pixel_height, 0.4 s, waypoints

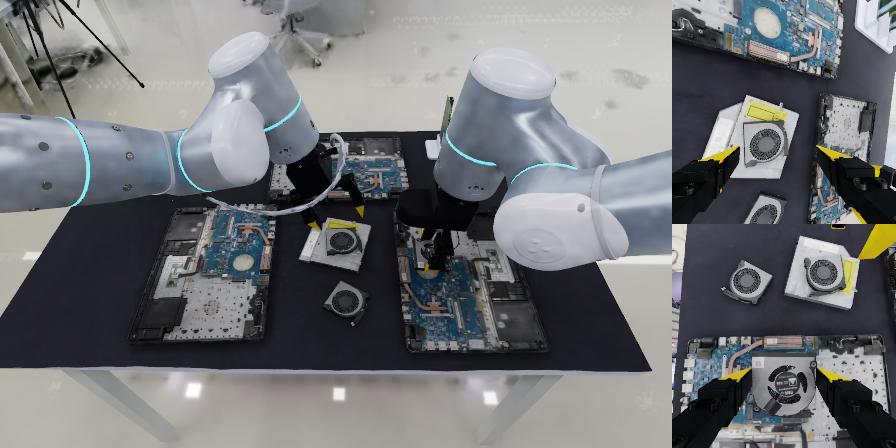R 161 600 463, -13 99 3, 5 -2 100, 70. L -12 596 552, 38 92 -3, 92 -38 5, 84. Camera 679, -2 74 67, 100 3 0

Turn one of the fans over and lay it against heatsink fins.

R428257062497497484460 L341220074503497537501
